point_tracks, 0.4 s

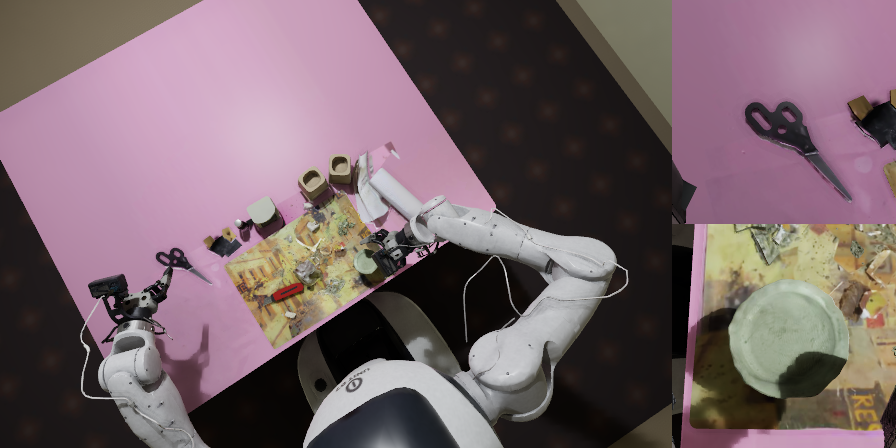R 104 103 1102, -67 48 56, -55 -83 6, 115. L -480 124 962, -21 -74 64, 96 -26 1, 120. Camera 1202, 0 -12 -99
0: (404.3, 240.6, 1.035)
1: (385.3, 279.6, 1.098)
2: (359.0, 240.2, 1.106)
10: (138.8, 316.3, 0.885)
11: (171.7, 266.2, 0.962)
12: (117.7, 281.0, 0.961)

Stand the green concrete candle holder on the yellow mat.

0: (429.0, 249.5, 1.015)
1: (399.5, 276.7, 1.104)
2: (378.2, 240.3, 1.054)
